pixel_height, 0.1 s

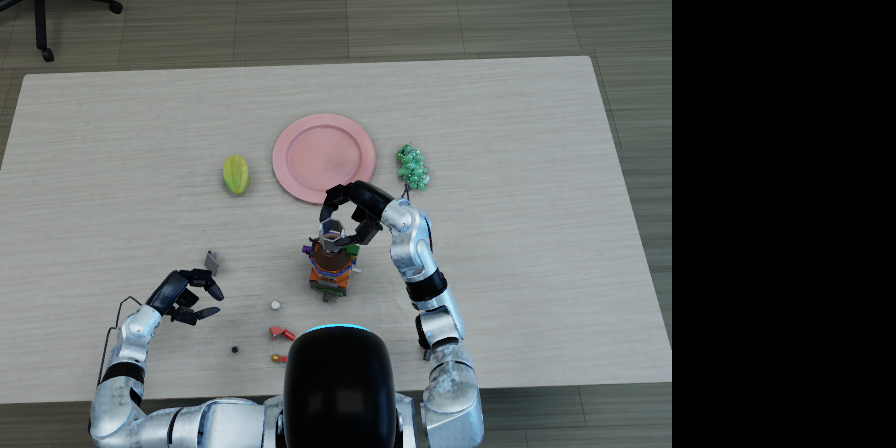R -19 840 334, -83 27 -49, -51 1 86, 42, tips -52 58 120, -52 107 128, -62 41 42. L -238 943 229, 87 47 -17, 18 2 98, 12, tips 5 78 130, 4 94 126, 45 43 58. Camera 1082, -1 92 38, 100 1 0

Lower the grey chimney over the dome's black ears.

R331234233500499501458i500500500 L217304139500500500505t500501500i500499500m500500500
